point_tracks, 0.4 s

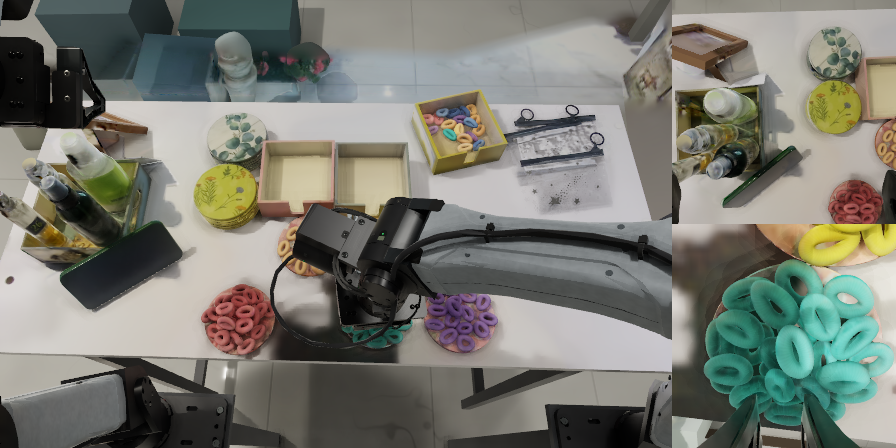R 51 120 639, -3 42 91, 99 -9 7, 23. L -282 -119 457, 4 -6 100, 100 3 -4, 98. Camera 679, -2 -43 -90
0: (384.1, 286.0, 0.530)
1: (357.9, 314.4, 0.638)
2: (389.1, 311.1, 0.641)
10: (-66.9, 68.3, 0.337)
11: (103.7, 102.0, 0.455)
12: (-15.2, 100.0, 0.460)

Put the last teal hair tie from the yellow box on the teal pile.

0: (398.2, 271.8, 0.502)
1: (361.4, 298.8, 0.609)
2: (392.7, 297.1, 0.615)
10: (-67.0, 68.5, 0.337)
11: (103.8, 102.0, 0.455)
12: (-15.2, 99.9, 0.460)
